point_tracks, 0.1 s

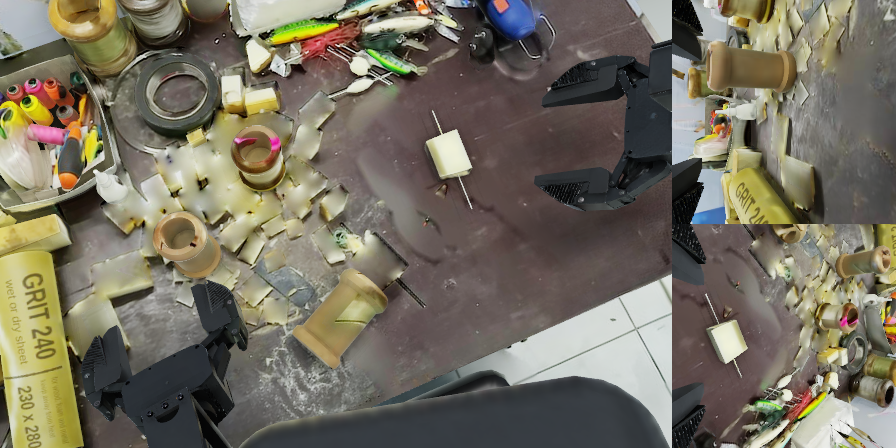R 220 -92 711, -71 3 70, 15 -97 18, 82. L -191 82 666, -39 -52 76, -88 45 -14, 82. Camera 784, 0 -29 -96
0: (644.2, 128.2, 0.627)
1: (527.6, 186.2, 0.702)
2: (535.8, 99.7, 0.721)
10: (176.2, 384.0, 0.575)
11: (108.5, 325.2, 0.659)
12: (198.4, 279.9, 0.674)

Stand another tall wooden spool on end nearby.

0: (597.1, 144.9, 0.628)
1: (498.6, 220.6, 0.700)
2: (485.8, 132.7, 0.720)
10: (116.8, 408.2, 0.549)
11: (53.6, 344.4, 0.633)
12: (148.0, 296.2, 0.647)
